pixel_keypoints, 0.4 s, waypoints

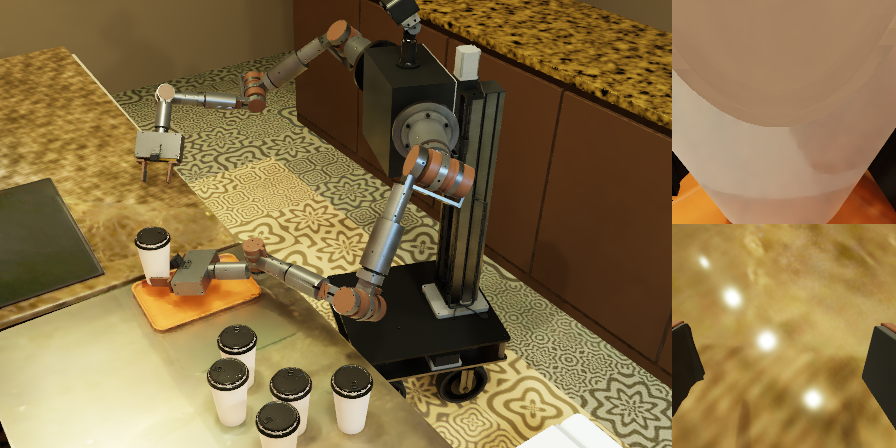R -567 -144 2414, -7 98 -18, -100 -6 7, 72. L -470 132 2051, -97 4 23, 16 -55 82, 67. Base. Camera 1338, 0 -83 -56

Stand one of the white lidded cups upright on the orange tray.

R326377500337433500307431500 L369575501332567500323593503 B500500500
